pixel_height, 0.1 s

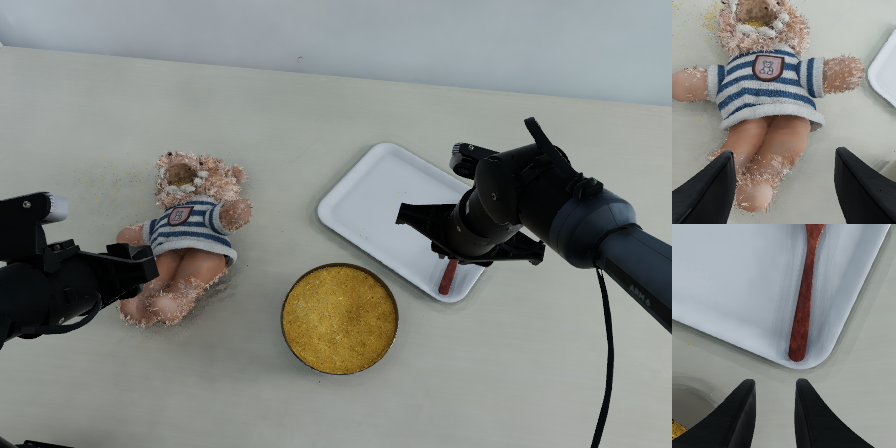R 148 552 301, -2 98 20, 95 8 -30, 19. L -235 491 258, 22 69 69, 95 -30 0, 53. Camera 677, 0 85 53, 100 0 0

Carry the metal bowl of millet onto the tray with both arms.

R443268134503495506499 L157262182487509499494
